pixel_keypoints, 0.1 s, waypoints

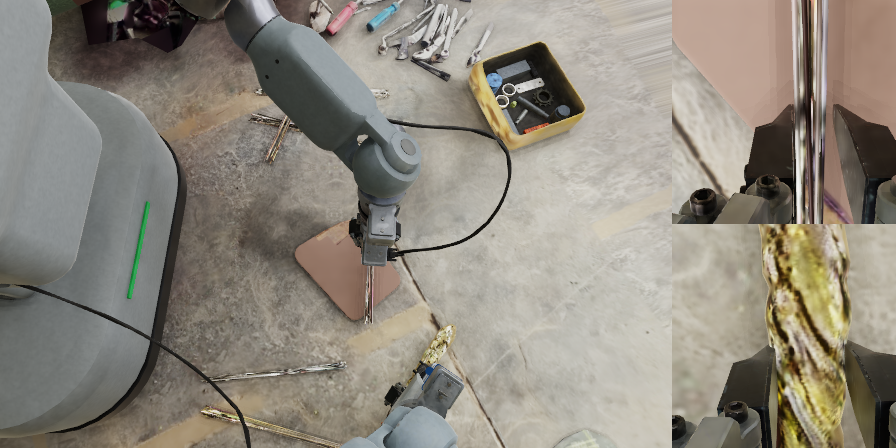R 134 307 887, 12 12 99, 82 55 -17, 27. L 67 61 966, -2 50 87, -100 -6 1, 16. Camera 979, 0 -31 -95

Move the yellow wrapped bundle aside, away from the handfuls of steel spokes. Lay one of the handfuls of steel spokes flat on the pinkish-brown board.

R581783502574754499584764504 L541507503531551502541552502
